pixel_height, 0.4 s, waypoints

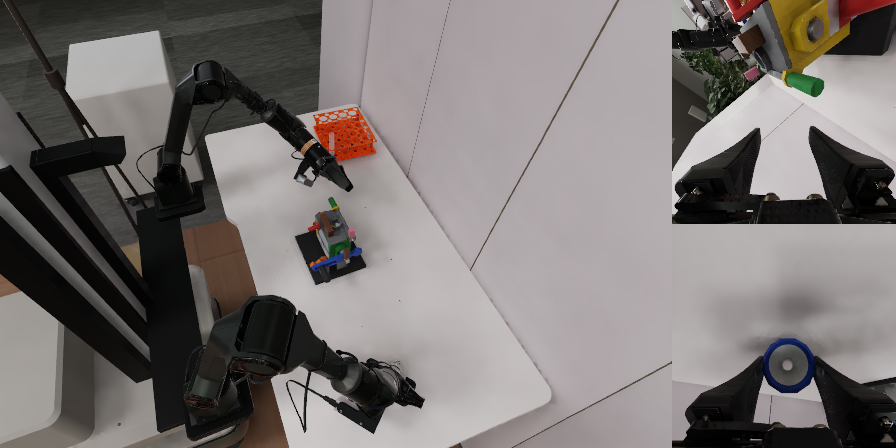R 121 923 297, 24 88 41, -87 0 50, 60. L 27 791 767, 67 33 -67, 22 78 59, 60. Camera 959, 0 78 63, 100 0 0

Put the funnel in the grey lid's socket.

R405359118494482476459 L351175178500499500501
